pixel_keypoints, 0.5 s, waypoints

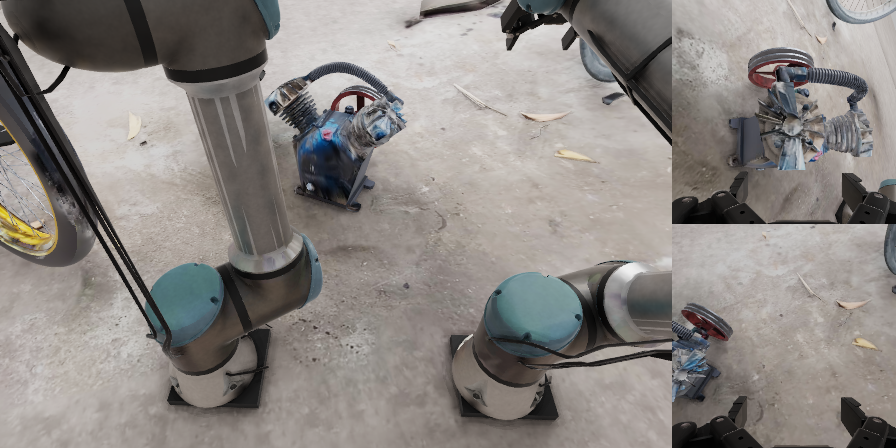R 335 -299 719, 2 26 96, 100 0 -2, 88. L -180 -297 936, 74 51 43, 61 -23 -76, 88. Camera 751, -2 -69 -72

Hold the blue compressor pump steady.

R651153711602246642642227691 L371241500
